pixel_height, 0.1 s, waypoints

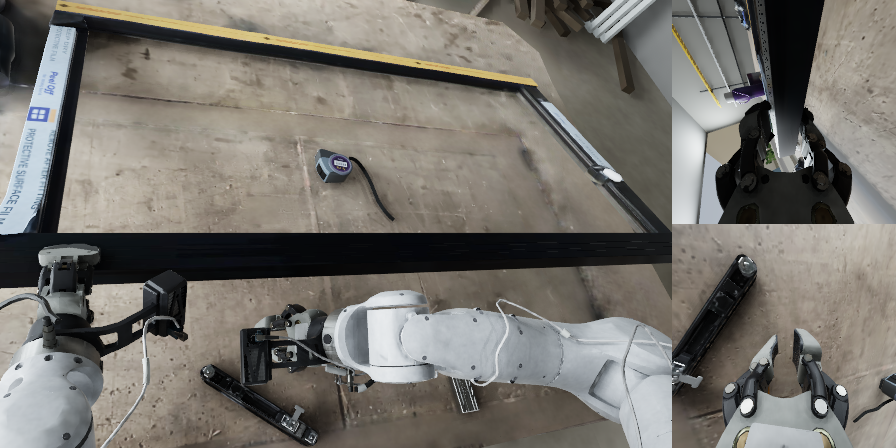R 135 701 242, -51 83 20, -19 -33 92, 20. L -128 581 261, -18 45 88, 10 89 -44, 36. Camera 731, 28 79 54, 94 -33 0

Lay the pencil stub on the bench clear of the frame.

R266338031500500500501 L079295094499501500464
